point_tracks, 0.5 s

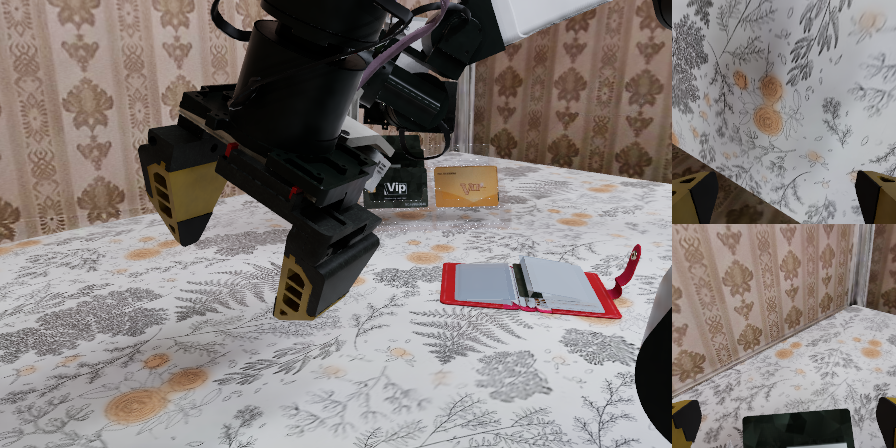R 77 -160 738, -4 -21 98, 100 5 5, 92. L -58 21 329, -35 81 47, 78 53 -33, 75. Camera 228, 0 -95 -30
0: (409.0, 102.8, 0.621)
1: (351.8, 100.5, 0.735)
2: (435.4, 105.9, 0.741)
10: (303.4, 67.7, 0.272)
11: (300.1, 305.6, 0.313)
12: (183.1, 217.2, 0.345)

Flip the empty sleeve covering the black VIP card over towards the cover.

0: (429.0, 90.8, 0.604)
1: (364.6, 114.7, 0.719)
2: (448.5, 109.8, 0.728)
10: (303.2, 67.7, 0.272)
11: (300.6, 305.9, 0.313)
12: (183.0, 217.3, 0.345)
